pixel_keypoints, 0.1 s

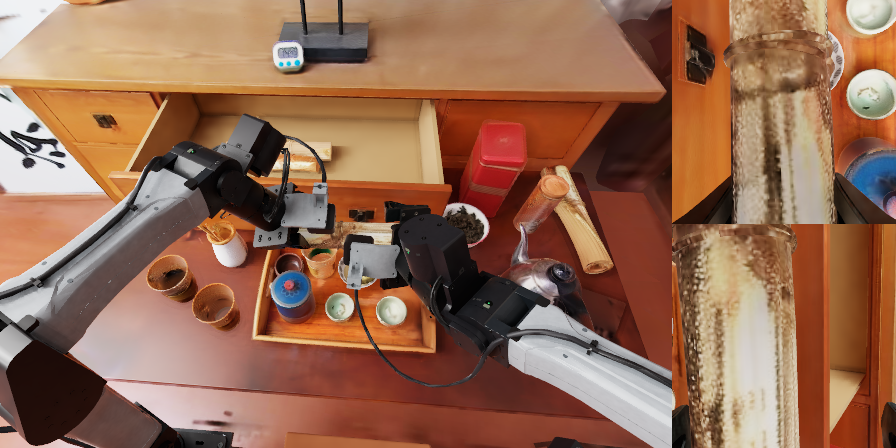R 88 12 590, -27 -42 87, 1 -90 -43, 89. L -55 15 613, 48 34 81, -6 93 -36, 44. Camera 698, -3 -56 -83

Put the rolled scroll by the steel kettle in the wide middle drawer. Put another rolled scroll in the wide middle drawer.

R589574485553561491557470489 L423470484468530489471486482
